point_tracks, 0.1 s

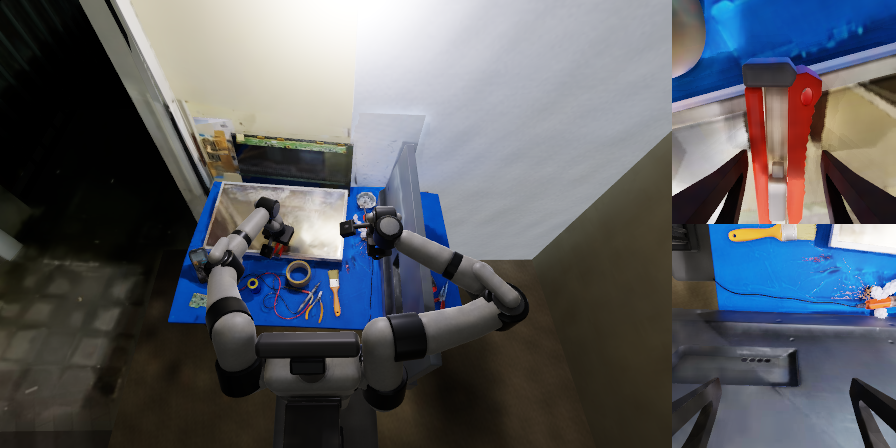R 118 59 1041, -1 53 85, -2 -85 53, 89. L -210 67 1342, 1 48 88, -94 -31 18, 50. Camera 1247, 0 -53 -85
0: (380.3, 222.6, 0.939)
1: (377.2, 260.4, 1.012)
2: (374.2, 228.1, 1.069)
10: (276.5, 226.6, 1.237)
11: (273.2, 238.5, 1.348)
12: (289.7, 244.2, 1.336)

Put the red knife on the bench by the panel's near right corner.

10: (276.4, 226.9, 1.238)
11: (273.5, 238.9, 1.350)
12: (289.9, 244.5, 1.337)
